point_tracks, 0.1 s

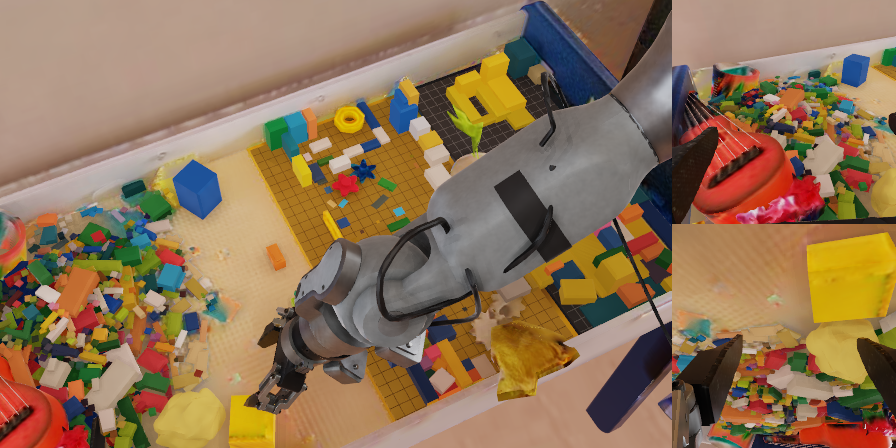R -95 177 930, -50 40 77, -15 83 -54, 75. L -295 205 800, -18 -64 74, 98 -17 9, 100. Camera 952, 0 -55 -83
0: (302.8, 344.4, 0.838)
1: (263.3, 336.9, 0.956)
2: (246.8, 412.2, 0.905)
10: (32.3, 536.8, 0.711)
11: (105.2, 414.8, 0.805)
12: (-15.0, 437.1, 0.795)

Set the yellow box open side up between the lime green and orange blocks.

0: (301.5, 356.1, 0.832)
1: (258.3, 351.0, 0.948)
2: (247.7, 428.9, 0.895)
10: (32.2, 537.2, 0.711)
11: (105.0, 415.0, 0.805)
12: (-15.2, 437.3, 0.795)
